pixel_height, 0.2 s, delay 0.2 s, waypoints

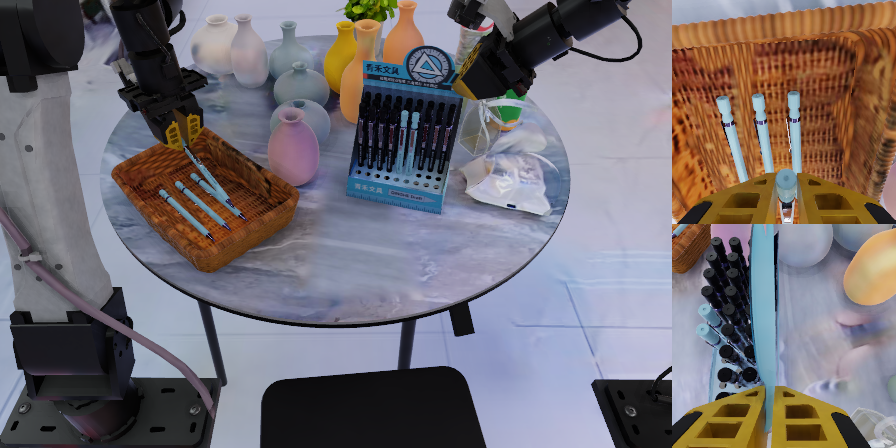R 164 318 569, -66 70 27, 31 -8 95, 1. L -228 404 569, 7 100 -5, 75 -1 66, 8. Camera 493, -1 71 70, 100 1 0

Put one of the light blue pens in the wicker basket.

R464087171499501498499 L183159061495496499495
